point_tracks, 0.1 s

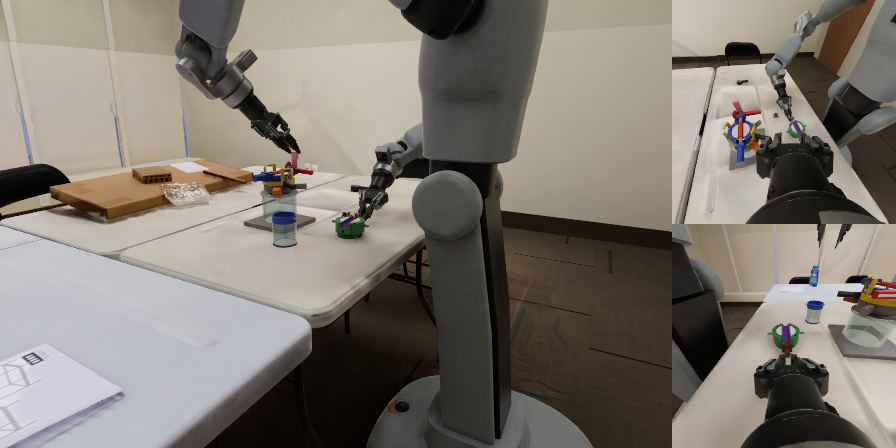R 72 -12 1239, -39 70 -60, -89 -13 44, 12. L -107 -184 1075, 58 56 59, 65 12 -75, 38. Camera 371, 0 -96 -29
0: (375.4, 192.2, 1.310)
1: (366.3, 220.5, 1.232)
2: (356.2, 219.1, 1.245)
10: (259.8, 115.6, 1.004)
11: (299.8, 149.7, 1.053)
12: (286.4, 149.8, 1.097)

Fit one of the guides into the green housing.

0: (375.4, 192.2, 1.310)
1: (364.4, 220.2, 1.234)
2: (358.0, 219.3, 1.243)
10: (255.2, 103.0, 0.992)
11: (295.6, 138.2, 1.042)
12: (281.9, 138.6, 1.086)
